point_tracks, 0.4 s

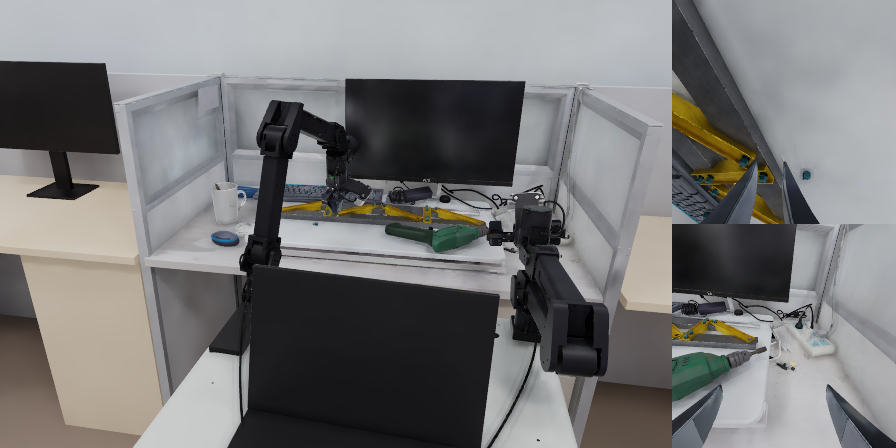R 456 6 1232, 20 -27 94, 98 -2 -22, 88. L 3 -44 1490, 2 80 59, -44 54 -71, 21. Camera 593, 1 -92 -39
0: (528.4, 241.2, 1.120)
1: (497.9, 226.6, 1.244)
2: (544.0, 225.8, 1.221)
10: (336.1, 174.6, 1.419)
11: (333.9, 212.8, 1.476)
12: (340.0, 205.7, 1.505)

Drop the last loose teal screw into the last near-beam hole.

0: (528.4, 241.1, 1.120)
1: (497.9, 226.6, 1.244)
2: (544.0, 225.8, 1.221)
10: (333.0, 177.4, 1.422)
11: (320.3, 213.5, 1.477)
12: (329.3, 208.9, 1.506)
